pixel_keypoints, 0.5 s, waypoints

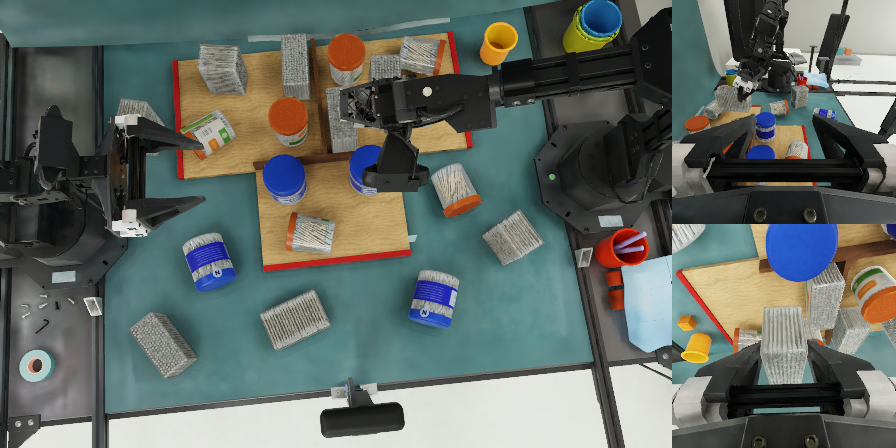R 79 -185 823, -3 -19 98, -100 1 -2, 45. L -186 -66 679, 99 -6 8, 8 96 -26, 66. Camera 930, -1 -21 -98

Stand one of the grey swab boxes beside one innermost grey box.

R553347602557349588532354590 L262431500
